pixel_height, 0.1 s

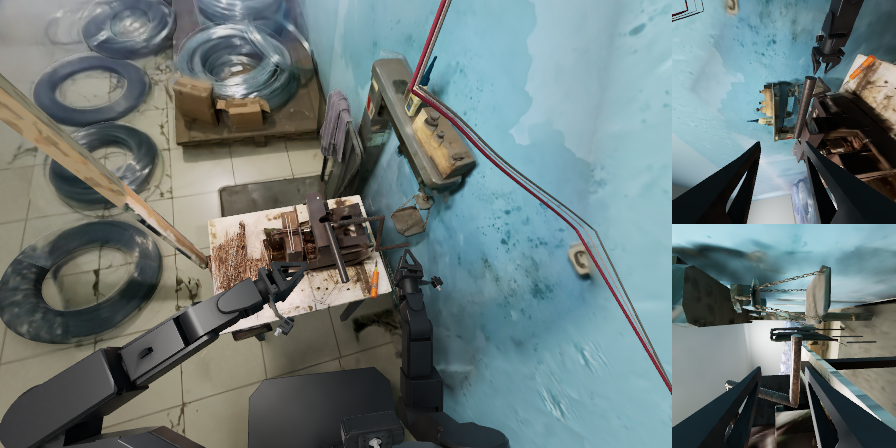R 338 881 353, 2 9 100, 3 99 -10, 49. L 1 663 216, 83 14 54, -11 99 -9, 49. Base. Camera 982, 11 88 46, 99 -12 0

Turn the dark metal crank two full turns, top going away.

R405257095499500500501 L301271319500500500501 B500500500
